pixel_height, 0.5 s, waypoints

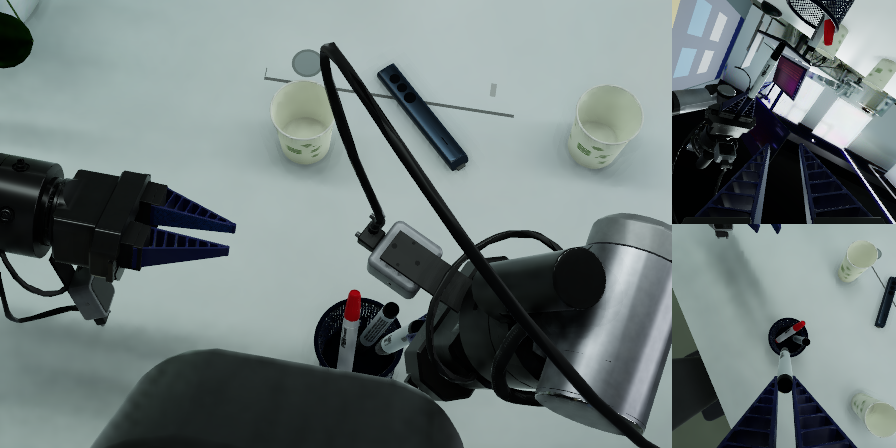R 70 866 231, -41 88 24, 57 3 82, 15. L -103 899 324, 98 9 -18, 11 53 84, 32. Camera 1140, 0 94 35, 100 0 0

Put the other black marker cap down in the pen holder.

R400346193501499493485 L222240242500500500501
